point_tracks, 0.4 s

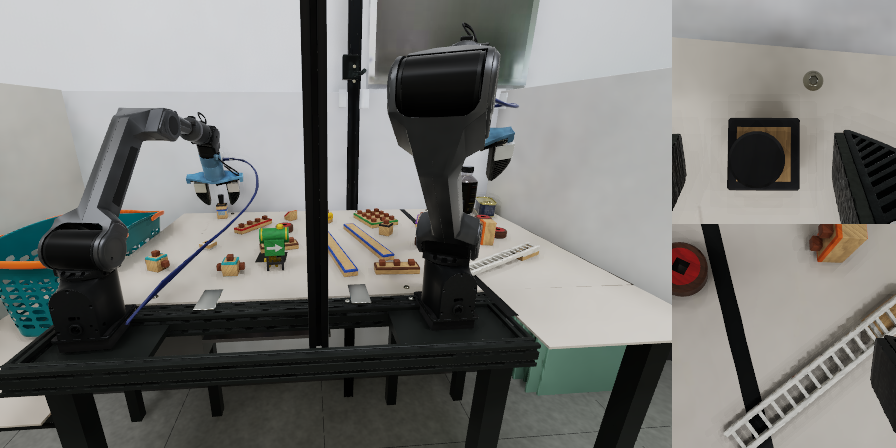R 271 -98 695, 24 63 74, 97 -14 -20, 96. L -380 -77 1078, -8 69 72, 99 -5 16, 60. Camera 318, 0 -95 -31
0: (466.8, 130.5, 0.606)
1: (435.4, 182.4, 0.707)
2: (492.6, 173.4, 0.684)
10: (213.7, 171.2, 0.991)
11: (233.1, 200.0, 1.084)
12: (207.8, 200.9, 1.071)

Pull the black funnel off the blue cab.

0: (466.8, 130.4, 0.606)
1: (435.4, 182.3, 0.707)
2: (492.5, 173.4, 0.684)
10: (214.3, 174.2, 0.995)
11: (233.7, 202.4, 1.088)
12: (208.7, 203.4, 1.076)
